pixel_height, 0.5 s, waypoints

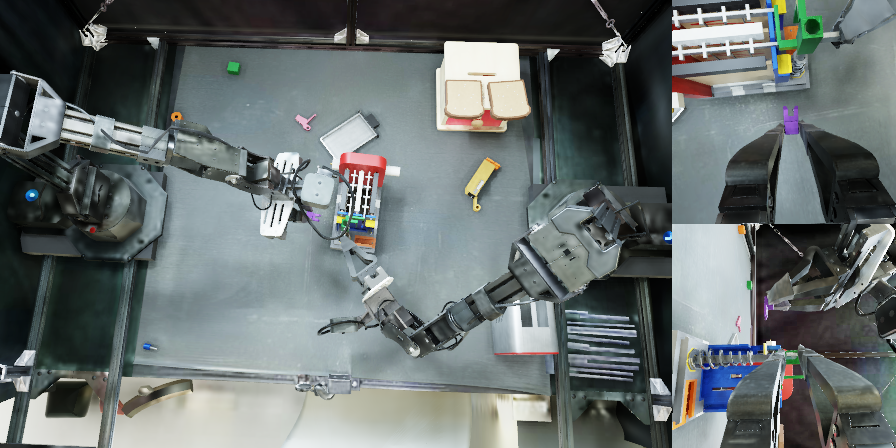R 11 907 210, -60 1 80, -1 -100 0, 10. L -60 923 268, 47 88 -10, -18 -2 -98, 11. Camera 1035, -1 97 26, 100 1 0

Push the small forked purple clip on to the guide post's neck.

R346243123500500500490 L307214112500500500489
